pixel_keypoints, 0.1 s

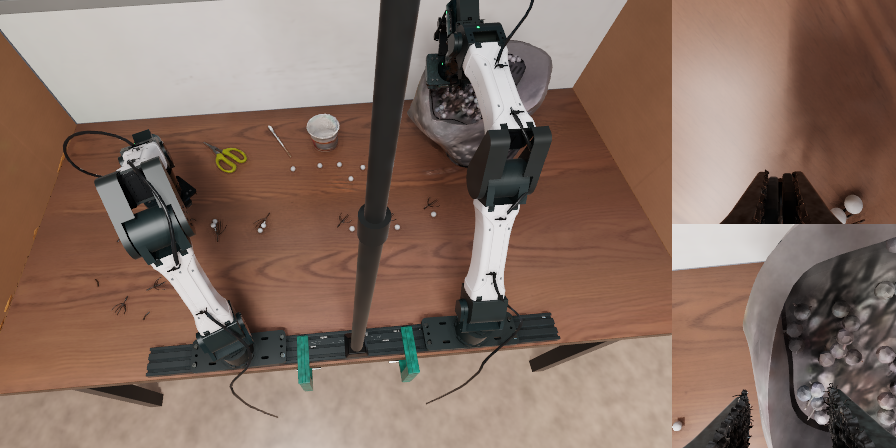R 249 -346 922, 0 -9 100, 100 -4 -1, 33. L -395 -24 968, -12 46 88, 59 -68 43, 2. Camera 879, -2 -51 -86

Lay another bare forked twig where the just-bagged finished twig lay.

R604266484577292485602290487 L349451491364484493359488497
